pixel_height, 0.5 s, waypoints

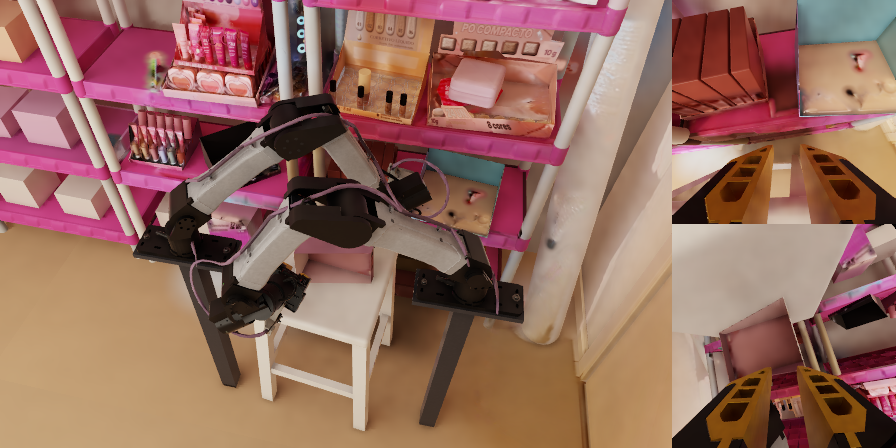R -90 948 680, 27 57 78, -86 -23 46, 26. L 143 995 913, 21 72 66, 94 3 -34, 26. Camera 1085, 0 76 66, 100 0 0

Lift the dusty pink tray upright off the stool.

R286279106501483475501 L408199057505501497500
